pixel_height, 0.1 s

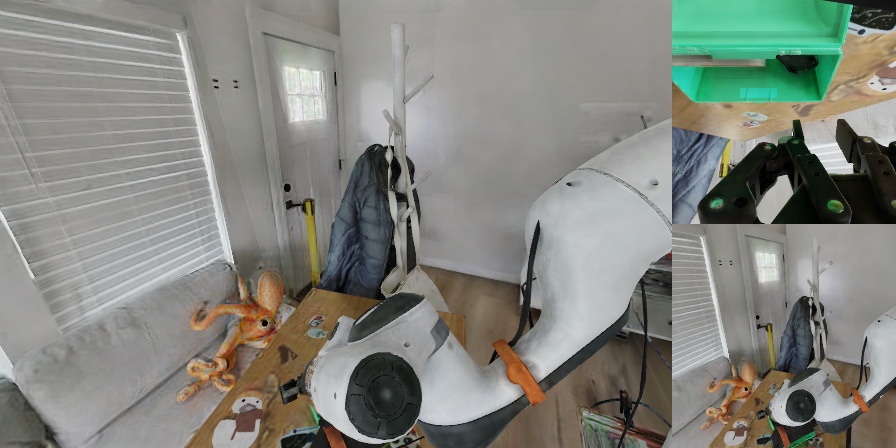R -76 473 410, -30 71 64, -90 1 -43, 36. Camera 578, -2 36 93, 100 6 0

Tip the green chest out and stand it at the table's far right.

R308390077499500500501
